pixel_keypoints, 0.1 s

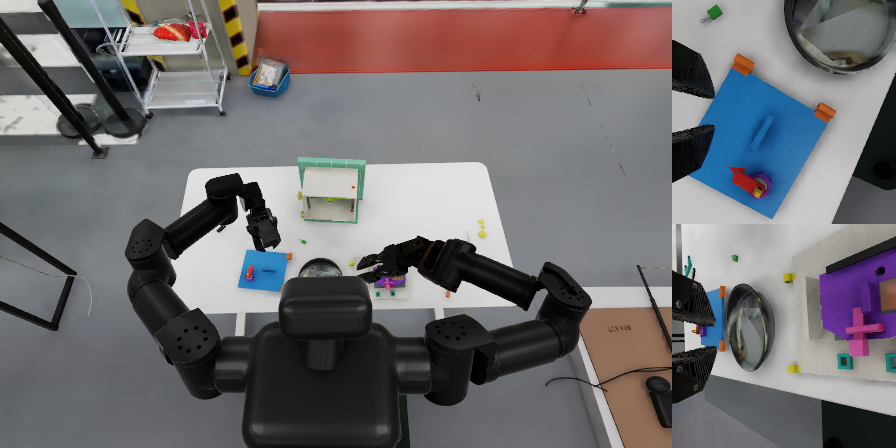R 72 150 1207, -70 32 63, -4 87 -49, 20. L -226 78 1305, 3 61 79, -91 33 -23, 26. Camera 1256, -1 -49 -87

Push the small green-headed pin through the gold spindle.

R553557500523561502523583498 L435498506434535505448523510
